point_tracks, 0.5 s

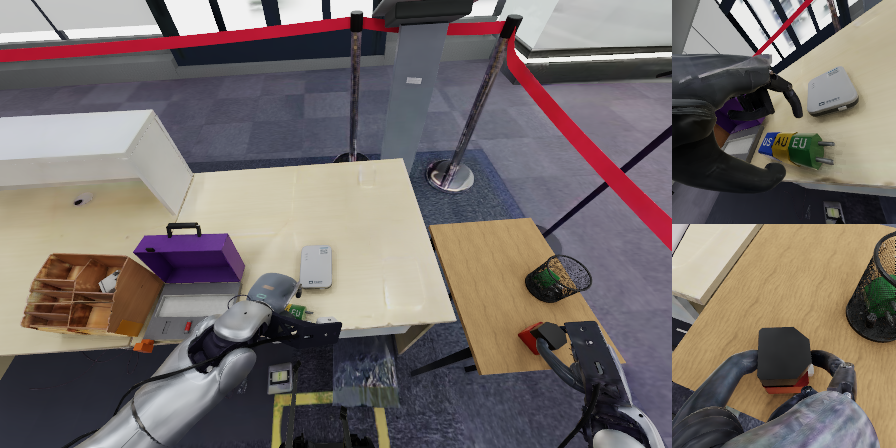R 456 239 523, -27 -11 96, 91 -36 22, 42, tips 73 92 130, 61 146 131, 38 110 68, 21 117 74, -1 120 70. L -99 196 565, 4 58 81, -16 81 -57, 64, tips 54 -73 138, 46 -160 139, 17 -116 74, -1 -125 83, -22 -128 77. Camera 638, -3 -58 -82
0: (630.6, 376.0, 0.409)
1: (540.1, 343.5, 0.517)
2: (560.9, 330.1, 0.530)
3: (0.073, 0.092, 0.130)
4: (0.061, 0.146, 0.131)
5: (0.038, 0.110, 0.068)
6: (0.021, 0.117, 0.074)
7: (-0.001, 0.120, 0.070)
10: (281.5, 290.9, 0.467)
11: (287.9, 328.9, 0.541)
12: (297.4, 292.2, 0.589)
13: (0.054, -0.073, 0.138)
14: (0.046, -0.160, 0.139)
15: (0.017, -0.116, 0.074)
16: (-0.001, -0.125, 0.083)
17: (-0.022, -0.128, 0.077)

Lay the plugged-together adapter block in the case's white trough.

0: (630.6, 376.1, 0.409)
1: (542.2, 342.1, 0.518)
2: (558.8, 331.4, 0.529)
10: (284.3, 296.0, 0.487)
11: (289.9, 333.0, 0.560)
12: (299.5, 295.3, 0.610)
13: (0.054, -0.074, 0.138)
14: (0.045, -0.159, 0.139)
